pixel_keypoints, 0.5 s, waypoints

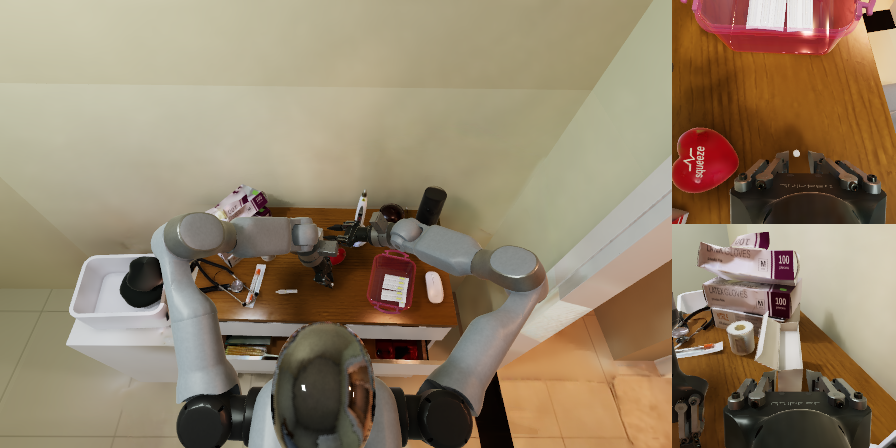R -29 30 1272, -82 -2 57, 38 -76 52, 36. L -15 203 1267, 29 58 76, -17 81 -56, 23. Camera 1179, 1 -56 -83

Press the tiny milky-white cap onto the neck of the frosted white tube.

R521515499487525497495502502 L484563502495592507496584497
